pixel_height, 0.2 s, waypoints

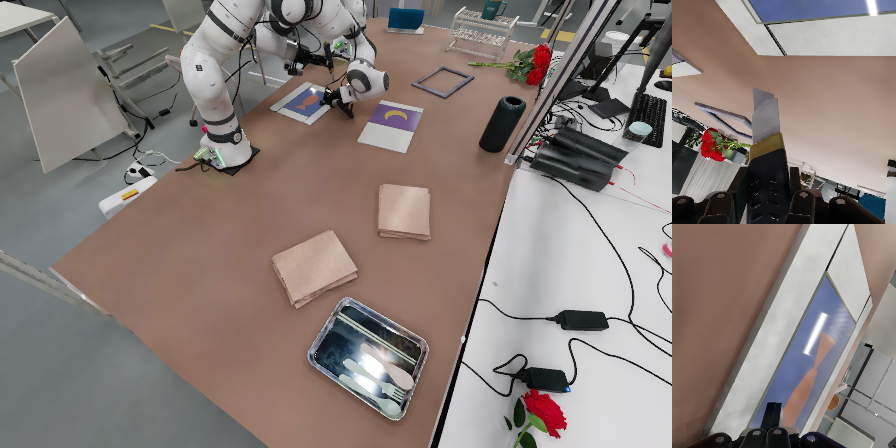R -76 744 1273, -78 48 40, -58 -79 -19, 0. L -45 632 1412, 85 46 28, -47 38 80, 33. Camera 767, -1 80 59, 100 1 0

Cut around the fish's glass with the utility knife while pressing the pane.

R322105007498500499500 L333078095502447501467
